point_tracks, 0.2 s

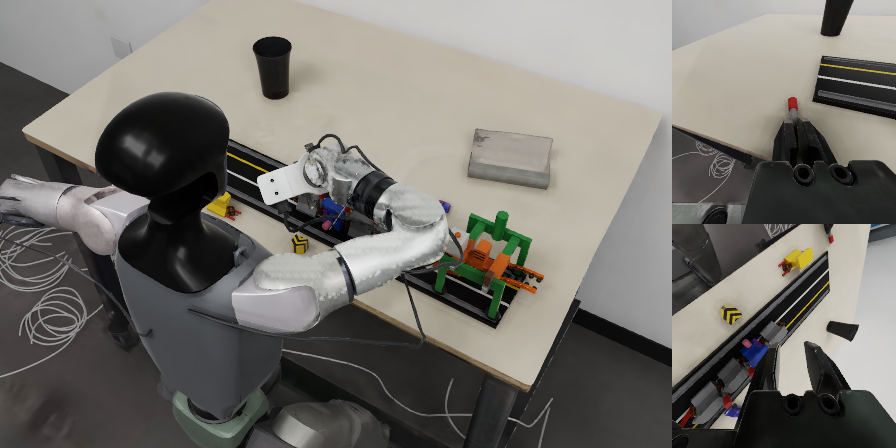R -58 -70 1134, -33 8 94, -34 -94 -4, 25. L -354 -90 1331, 23 -34 91, 97 19 -17, 7. Camera 923, 0 -68 -73
0: (323.8, 171.0, 1.021)
1: (305.9, 194.6, 1.135)
2: (296.6, 169.1, 1.133)
10: (123.6, 196.9, 1.222)
11: (161.3, 179.4, 1.329)
12: (148.8, 177.0, 1.334)

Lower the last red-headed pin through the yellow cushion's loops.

0: (323.8, 170.9, 1.021)
1: (306.0, 194.7, 1.135)
2: (296.7, 168.9, 1.133)
10: (119.8, 191.3, 1.206)
11: (158.4, 172.3, 1.312)
12: (149.0, 170.1, 1.316)
